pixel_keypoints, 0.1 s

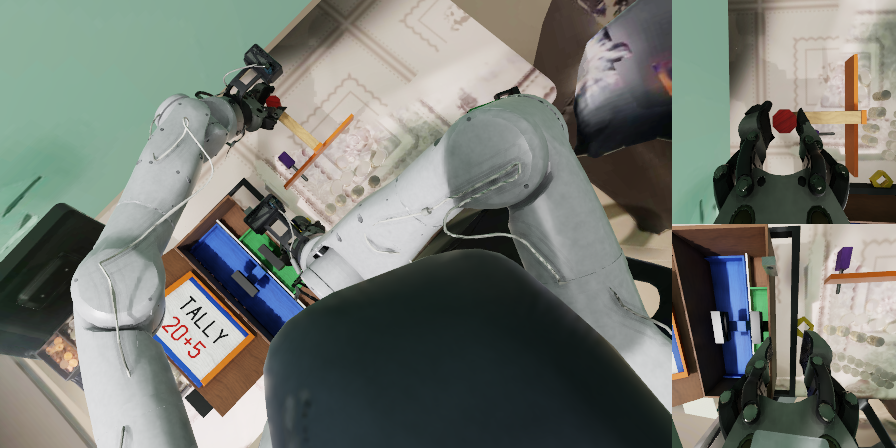R -86 24 928, -39 -19 90, 68 -72 14, 39. L -128 -248 968, 45 -38 81, 74 66 -10, 30. Camera 1054, 0 -16 -99

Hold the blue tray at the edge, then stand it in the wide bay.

R470548500443542503461513502 L403338500443327502435318499
